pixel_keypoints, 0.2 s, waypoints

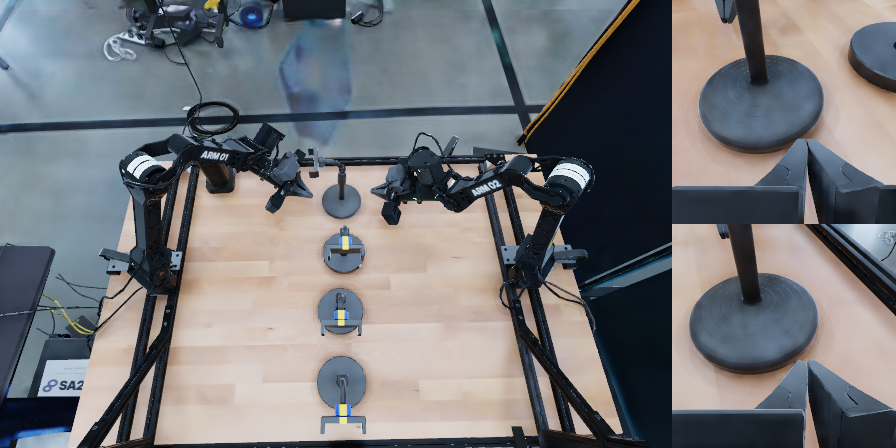R 110 -91 1008, -80 -4 59, 34 -85 40, 0. L -76 -82 1003, 81 48 34, -34 85 -39, 0. Camera 923, 0 -42 -91

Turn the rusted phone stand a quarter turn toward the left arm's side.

R582449496539459492543444498 L433424494469464493473449498
